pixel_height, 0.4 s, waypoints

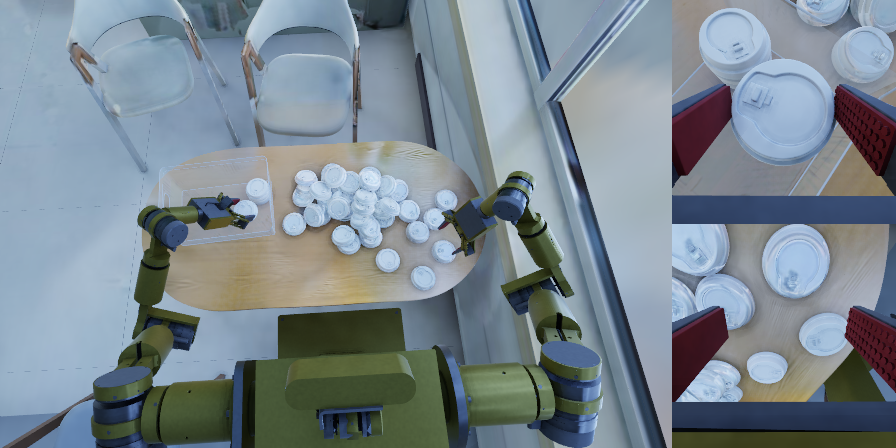R 340 1123 341, -22 97 -10, 39 0 -92, 81. L -305 1127 447, 42 82 39, 69 -1 -72, 70. Camera 1234, -1 94 33, 100 1 0

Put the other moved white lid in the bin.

R448240111500500500502 L246203099500501500489
